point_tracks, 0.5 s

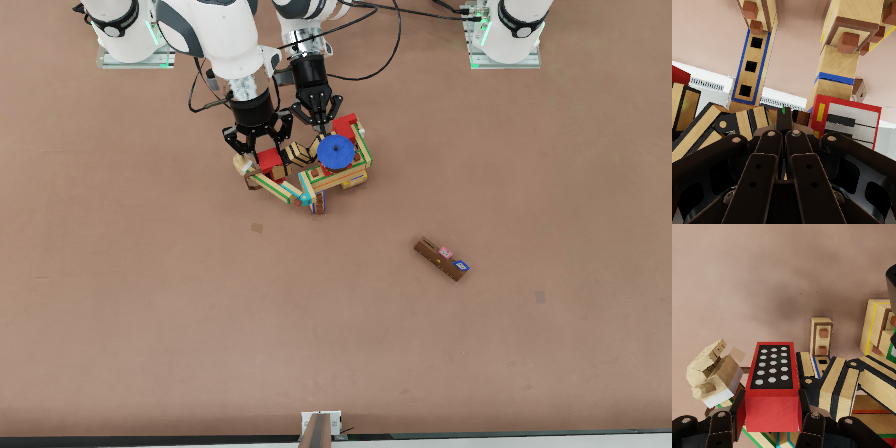R -144 -146 935, 8 53 84, 93 -34 13, 45. L -30 -201 1022, 21 96 19, 91 -26 33, 1. Camera 1050, 2 -32 -95
0: (253.7, 111.1, 0.834)
1: (252.5, 159.0, 0.931)
2: (282.0, 149.0, 0.939)
10: (311.5, 82.6, 0.999)
11: (327.3, 135.2, 1.025)
12: (318.7, 137.0, 1.018)

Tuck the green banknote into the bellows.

0: (259.0, 111.4, 0.840)
1: (264.6, 156.5, 0.939)
2: (275.5, 153.0, 0.942)
10: (309.5, 84.2, 1.011)
11: (328.1, 135.0, 1.025)
12: (319.8, 137.0, 1.019)
